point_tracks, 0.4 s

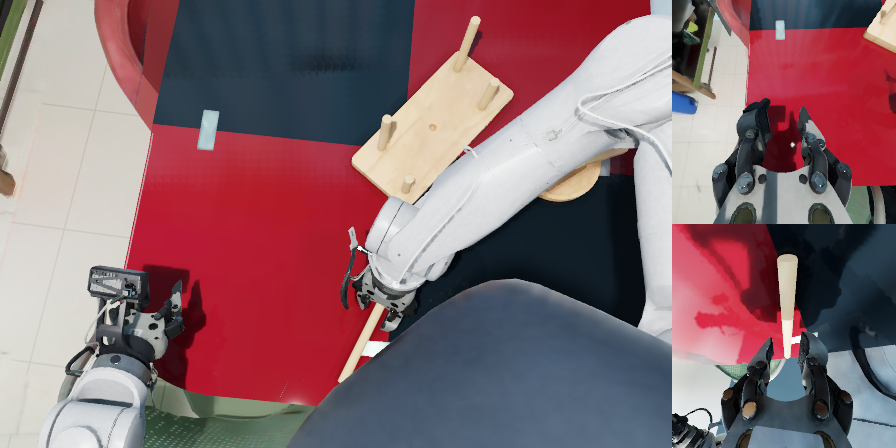R 66 138 956, -12 48 87, 89 44 -12, 35. L -255 93 874, 10 -63 77, 99 11 -3, 35. Camera 997, 0 -27 -96
0: (392.4, 280.2, 0.851)
1: (361.8, 302.0, 0.959)
2: (392.7, 317.8, 0.952)
10: (133.6, 352.5, 0.782)
11: (181.3, 289.5, 0.873)
12: (144.3, 285.1, 0.875)

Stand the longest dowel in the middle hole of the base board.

0: (391.7, 282.6, 0.862)
1: (361.4, 303.5, 0.970)
2: (392.1, 319.3, 0.964)
10: (133.7, 352.5, 0.782)
11: (181.6, 289.5, 0.874)
12: (144.2, 285.1, 0.875)
